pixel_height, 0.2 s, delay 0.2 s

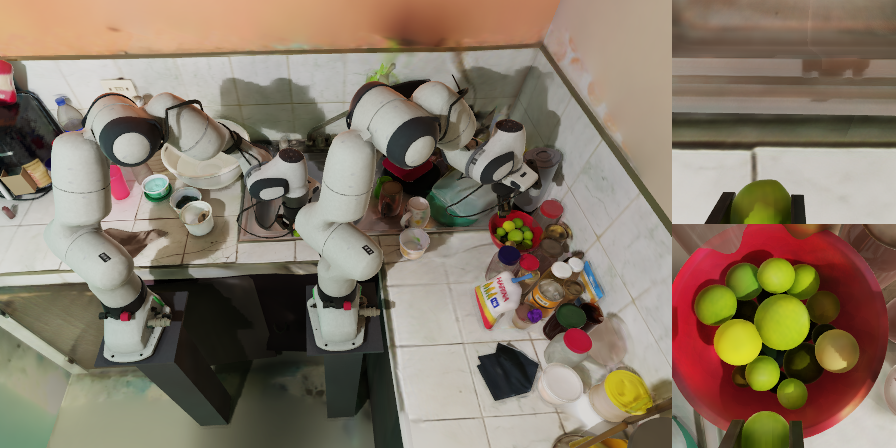R 541 1009 854, 25 97 -3, -12 0 -99, 26. L -131 1118 851, -1 100 -1, 100 1 6, 31. Camera 1189, 0 78 62, 100 0 0

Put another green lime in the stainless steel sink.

R507215173496508499475 L298235060500500500469
